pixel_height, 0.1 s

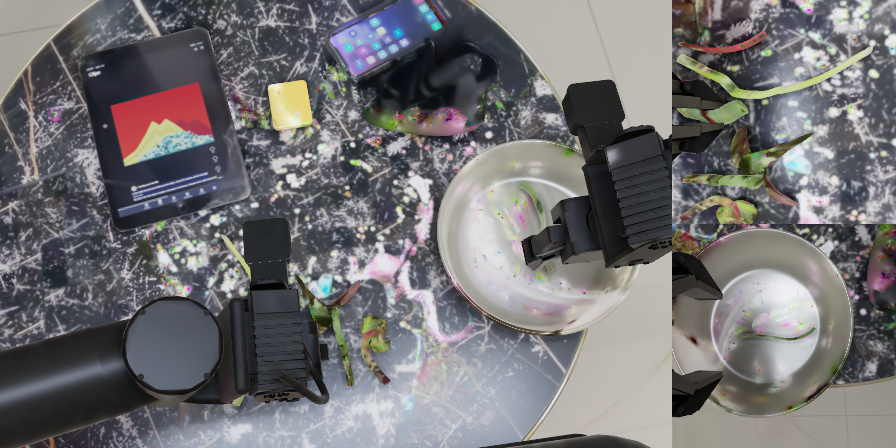R 253 798 207, 0 100 0, 99 0 13, 72. L -54 873 95, 0 100 0, 99 0 11, 15. Camera 892, 0 96 29, 100 0 0

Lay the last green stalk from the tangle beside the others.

R570253094500500500501 L288368016500500500515
